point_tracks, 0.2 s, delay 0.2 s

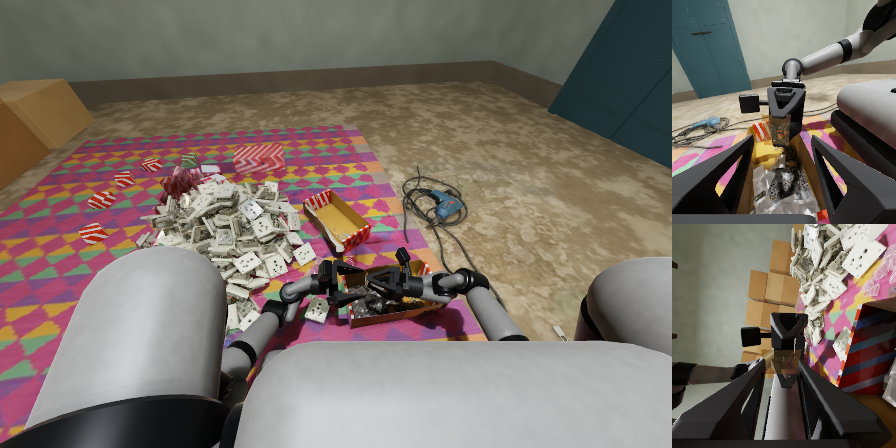R 93 155 644, -99 -12 7, -1 56 83, 39. L 67 163 647, 100 -4 -4, 0 81 -58, 69. Base. Camera 765, -1 -70 -72
0: (414.6, 286.9, 0.636)
1: (371.6, 276.7, 0.620)
2: (368.8, 284.6, 0.668)
10: (316.9, 284.2, 0.652)
11: (361.5, 299.4, 0.621)
12: (359.4, 268.1, 0.673)
base: (0.000, 0.000, 0.000)

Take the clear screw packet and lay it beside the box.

0: (414.3, 287.2, 0.635)
1: (371.2, 277.8, 0.622)
2: (368.7, 284.4, 0.663)
10: (318.6, 283.0, 0.653)
11: (362.6, 289.6, 0.636)
12: (361.2, 273.5, 0.662)
